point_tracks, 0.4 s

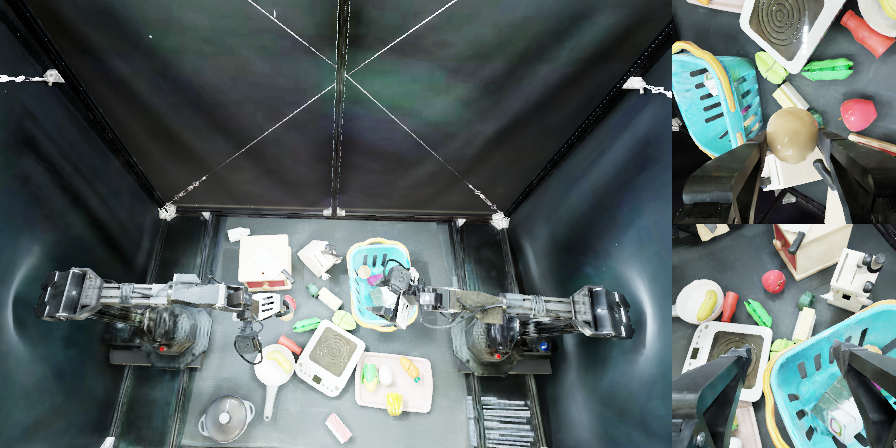R 97 188 1019, -79 6 61, 34 -79 51, 60. L -138 233 1043, 53 37 76, -85 27 46, 39. Camera 1256, 2 -44 -90
0: (415.7, 299.2, 0.945)
1: (369.0, 310.5, 0.998)
2: (377.9, 283.1, 1.039)
10: (252.7, 301.8, 0.952)
11: (275.5, 313.3, 1.057)
12: (292.9, 309.7, 1.030)

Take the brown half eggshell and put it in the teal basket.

0: (401.2, 309.8, 0.907)
1: (357.0, 331.1, 0.955)
2: (358.2, 298.8, 0.991)
10: (285.5, 312.0, 0.929)
11: (320.3, 321.2, 1.012)
12: (331.7, 318.2, 0.978)
